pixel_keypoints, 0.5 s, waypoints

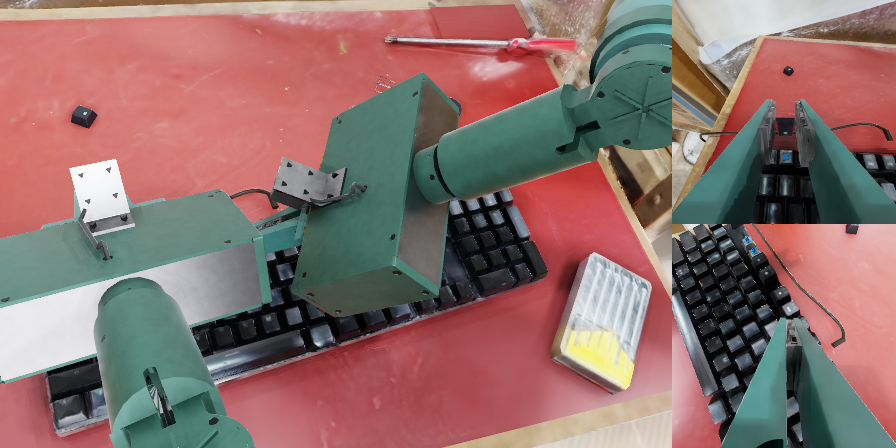R -56 10 510, -71 24 66, 18 -84 51, 0. L -174 -14 469, -41 -35 84, 91 -24 35, 17. Camera 509, 19 -47 -86

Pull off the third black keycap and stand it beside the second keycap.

R545460500429535500435504500 L241261551286327565254323583
